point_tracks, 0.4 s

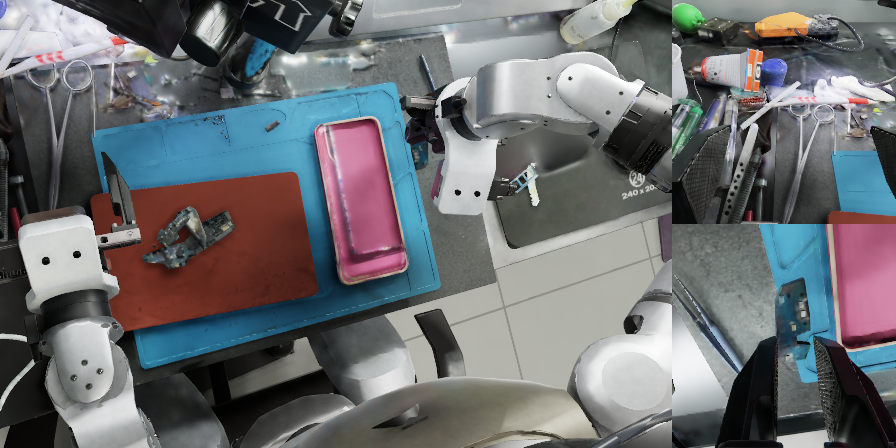R 89 -92 738, -33 6 94, -94 -4 -33, 18. L -228 -42 570, -29 -91 31, 93 -19 32, 82. Camera 702, 33 -6 -94
0: (482.9, 110.7, 0.625)
1: (438.4, 136.9, 0.744)
2: (405.0, 134.0, 0.731)
10: (78.6, 312.6, 0.534)
11: (116.5, 160.8, 0.587)
12: (-18.1, 182.6, 0.554)

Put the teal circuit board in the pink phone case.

0: (430.4, 107.7, 0.618)
1: (386.4, 128.6, 0.735)
2: (370.7, 137.0, 0.729)
10: (78.6, 312.6, 0.534)
11: (116.6, 160.8, 0.587)
12: (-18.0, 182.6, 0.554)
